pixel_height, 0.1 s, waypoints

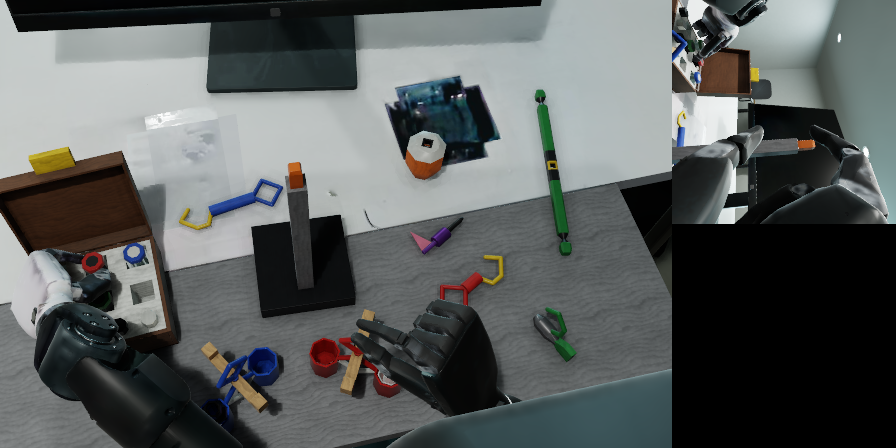R 25 641 232, -89 -12 45, 11 -99 -4, 36, tips 3 86 174, 5 145 186, -7 91 119, -27 92 121, -46 95 119. L -302 811 383, 35 71 61, -87 1 49, 25, tips 14 103 164, 16 153 170, 22 103 108, 41 105 108, 58 110 104. Camera 868, 0 88 48, 100 0 0

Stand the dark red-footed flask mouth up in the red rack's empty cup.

R362335228500501499498t500502500i500499500 L086258080501500500490
